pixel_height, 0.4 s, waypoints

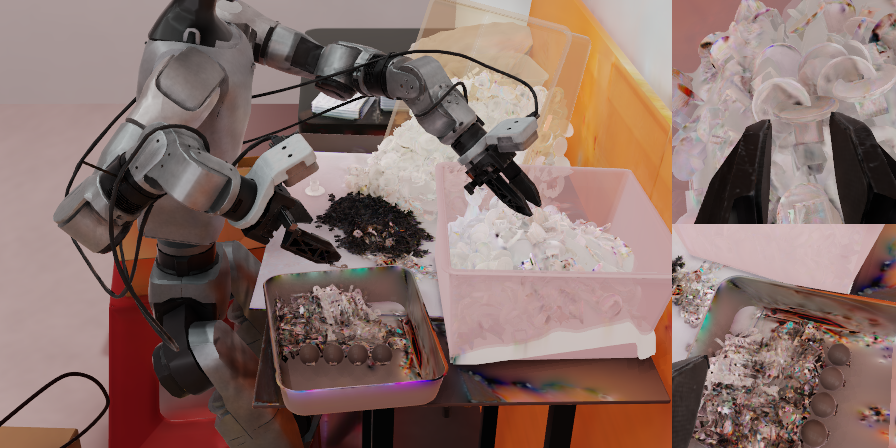R -21 526 935, 74 58 33, 36 6 -93, 82. L 258 580 1112, 67 63 -38, -59 16 -79, 23. Camera 698, 0 48 88, 100 0 0

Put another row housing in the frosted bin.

R319235172 L531204121500500499501
